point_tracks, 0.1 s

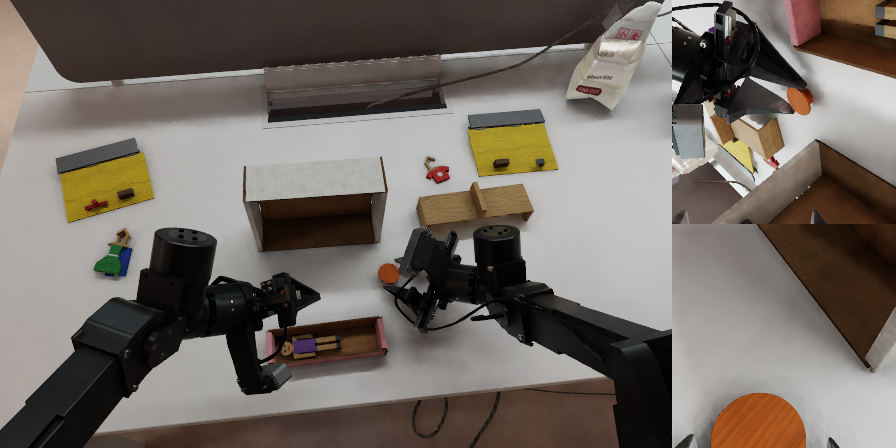R 99 84 802, -79 -5 61, 41 -79 45, 50. L -46 99 631, 73 3 68, -66 26 70, 45. Camera 756, 0 -50 -87
0: (465.5, 284.2, 0.728)
1: (388.8, 292.9, 0.786)
2: (403.6, 257.3, 0.818)
10: (216.8, 308.9, 0.549)
11: (285.5, 304.4, 0.654)
12: (315.9, 296.7, 0.608)

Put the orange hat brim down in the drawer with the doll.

0: (461.5, 284.0, 0.731)
1: (385.1, 291.9, 0.789)
2: (400.2, 256.9, 0.820)
10: (216.9, 308.8, 0.549)
11: (285.5, 304.3, 0.653)
12: (316.1, 296.6, 0.608)
